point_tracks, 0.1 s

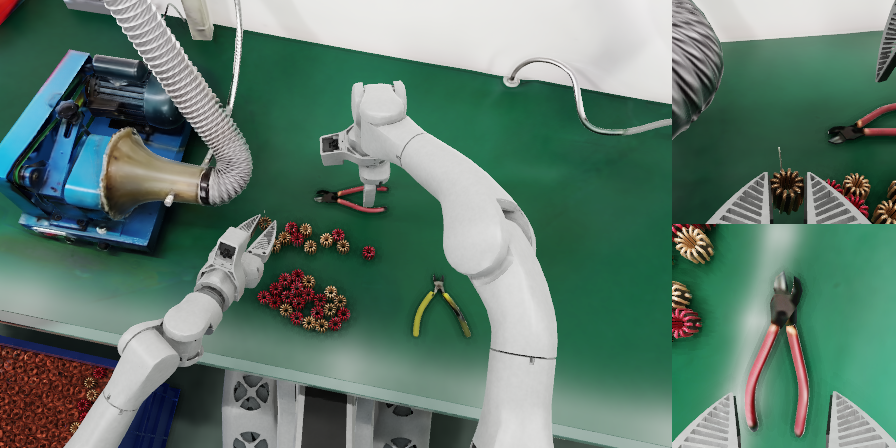R 65 -80 1334, 0 34 94, -4 -94 34, 70. L -146 2 1287, 30 -53 79, 93 35 -12, 26. Camera 1287, 1 -34 -94
0: (369.7, 161.5, 1.221)
1: (368.1, 205.9, 1.318)
2: (365.5, 166.8, 1.349)
10: (239.7, 258.6, 1.192)
11: (274.6, 229.0, 1.285)
12: (254.2, 221.2, 1.290)

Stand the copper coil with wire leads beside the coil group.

0: (364.7, 163.8, 1.225)
1: (363.2, 208.4, 1.322)
2: (360.9, 169.1, 1.353)
10: (233.9, 273.2, 1.189)
11: (268.4, 242.9, 1.283)
12: (250.5, 235.9, 1.288)
